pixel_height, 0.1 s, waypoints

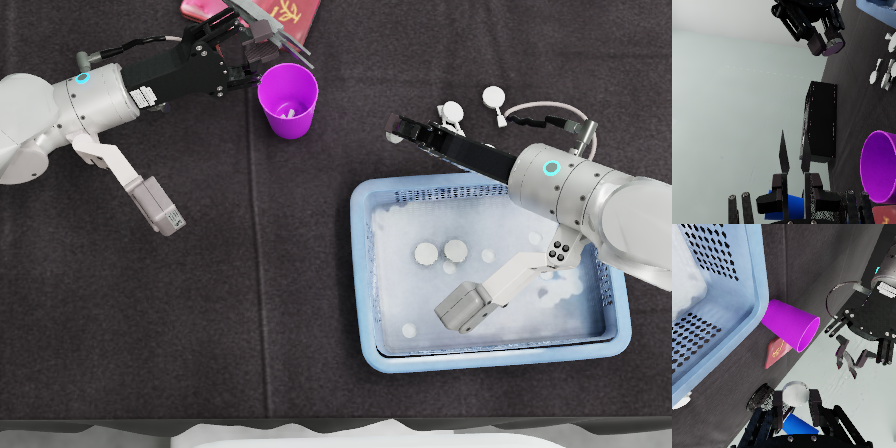R 82 713 278, -68 52 52, -63 -78 -4, 25. L -56 697 362, 93 -7 35, 12 99 -12, 27. Camera 846, 2 97 25, 100 -2 0

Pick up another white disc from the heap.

R425153124495494487494 L263042150500500499498
